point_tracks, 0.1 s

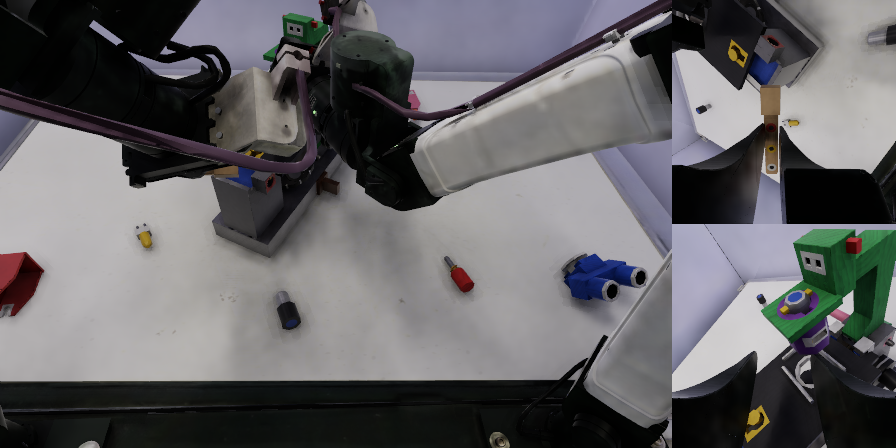R -75 -179 527, -51 -66 55, 79 -9 61, 54. L -145 -63 409, 28 13 95, 11 98 -17, 13. Camera 483, 3 -65 -76
0: (323.5, 139.3, 0.460)
1: (255.5, 88.3, 0.505)
2: (303.1, 94.5, 0.549)
10: (100.3, 119.2, 0.295)
11: (198.8, 178.8, 0.406)
12: (197.3, 148.7, 0.412)

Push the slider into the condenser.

0: (327.4, 139.9, 0.461)
1: (255.8, 89.8, 0.502)
2: (302.7, 95.9, 0.549)
10: (125.4, 135.7, 0.298)
11: (222.5, 189.3, 0.406)
12: (224.2, 170.9, 0.410)
